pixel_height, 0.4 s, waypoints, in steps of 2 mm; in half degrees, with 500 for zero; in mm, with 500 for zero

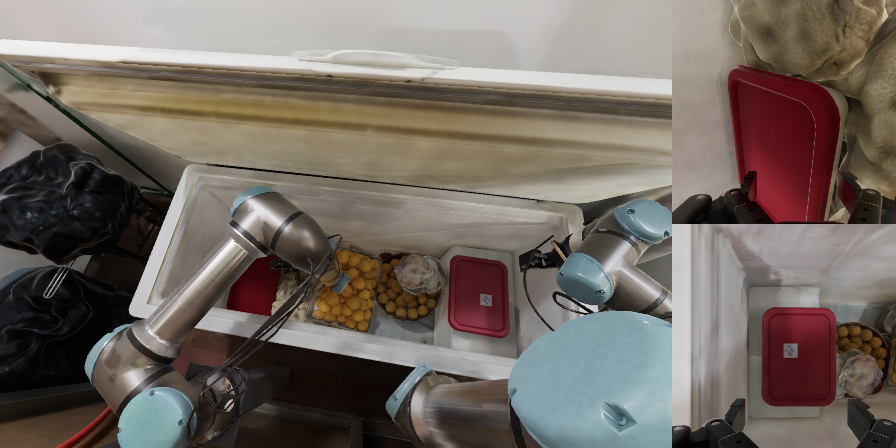R 470 796 178, -2 100 -4, -99 -1 17, 88. L -342 1271 302, -76 62 -21, 63 78 1, 74. Camera 1456, -6 92 38, 100 7 0

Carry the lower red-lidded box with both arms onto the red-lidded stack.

R540271330 L274275064499500502499
